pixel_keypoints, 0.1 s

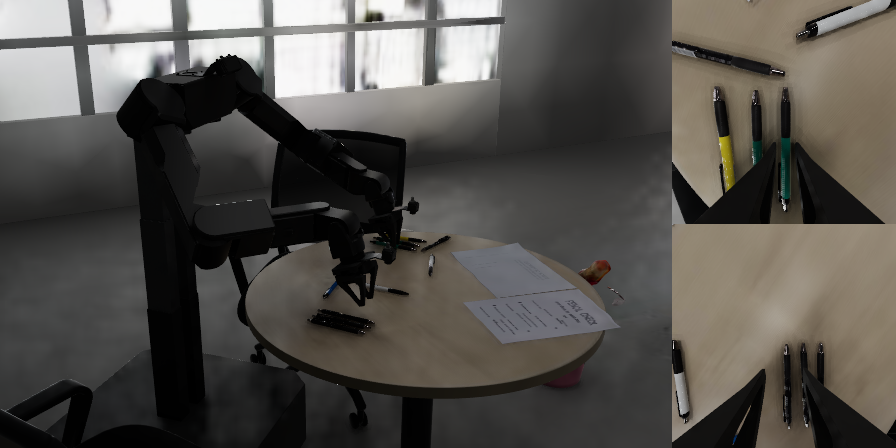R 65 165 1693, 29 94 18, -45 30 -84, 41. L 165 51 2135, 30 94 18, -47 31 -83, 21. Camera 797, 0 -94 -34

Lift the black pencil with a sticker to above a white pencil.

R513535500535601502522618499 L546465500555529498562521501
